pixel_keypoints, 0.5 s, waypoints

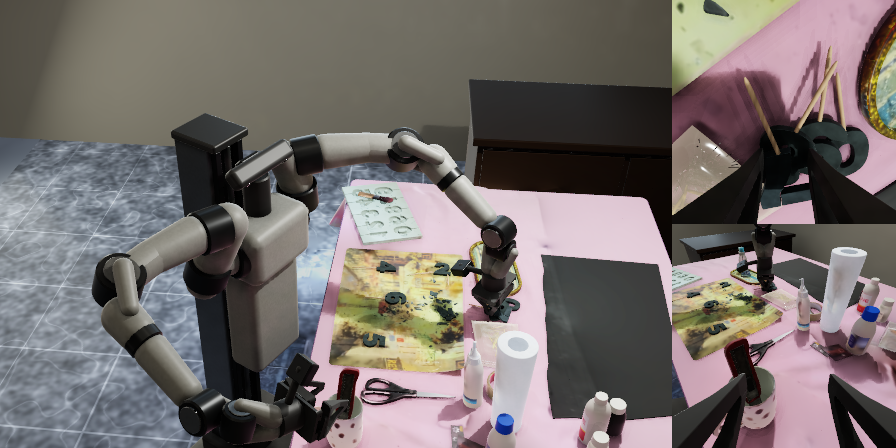R -9 306 1414, 70 -15 70, 69 40 -60, 57. L 383 202 1937, 13 70 70, 63 -61 49, 31. Base. Camera 1285, 0 -83 -56

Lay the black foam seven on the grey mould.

R445788500480739502511775499 L659580496665615497652640495 B500500500
